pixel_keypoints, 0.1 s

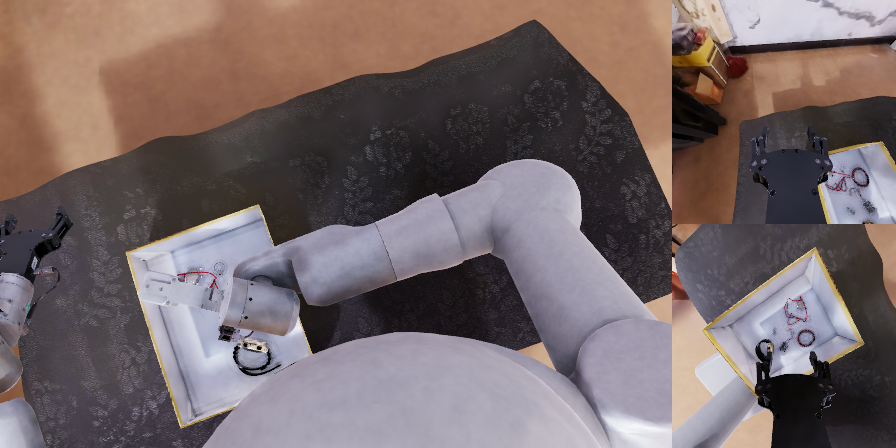R -167 130 999, -30 11 95, 20 -96 18, 68. L -452 -7 946, -11 -67 73, 99 -16 1, 69. Camera 1194, 0 -18 -98

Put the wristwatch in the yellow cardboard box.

done
